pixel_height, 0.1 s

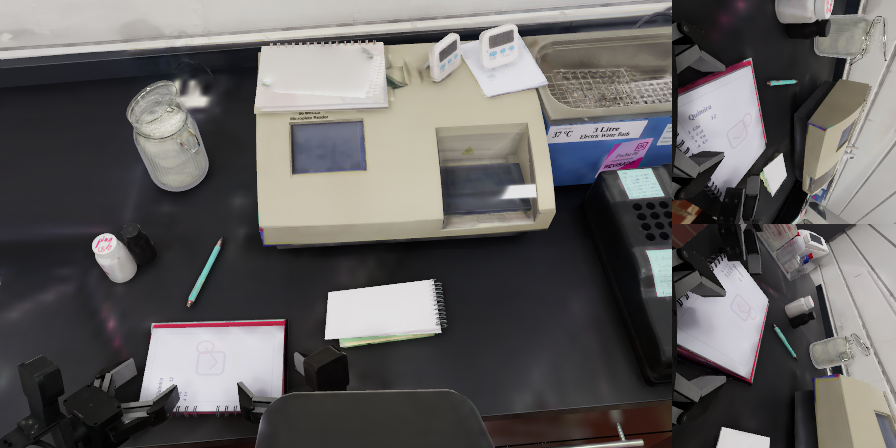R -120 819 279, -63 39 67, 78 30 55, 88. L -280 820 276, 59 39 71, 81 -30 -51, 89. Camera 859, -2 84 55, 100 3 0

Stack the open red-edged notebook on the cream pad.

R267377026500500500501 L162381024499500500501
